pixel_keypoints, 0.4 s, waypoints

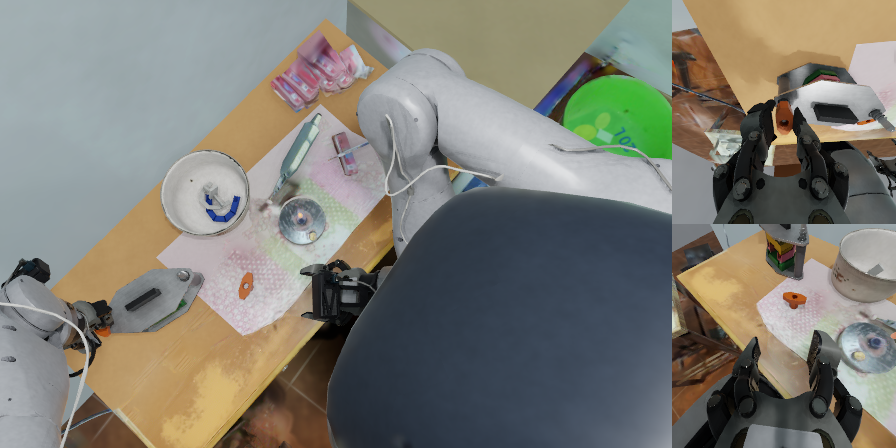R -53 123 924, -90 11 42, -2 -98 21, 68. L -389 166 870, -1 19 98, 74 -65 13, 21. Camera 1087, 0 -20 -98

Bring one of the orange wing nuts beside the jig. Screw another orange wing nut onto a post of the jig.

R565572501507632498496563496 L233651505274653501262652507
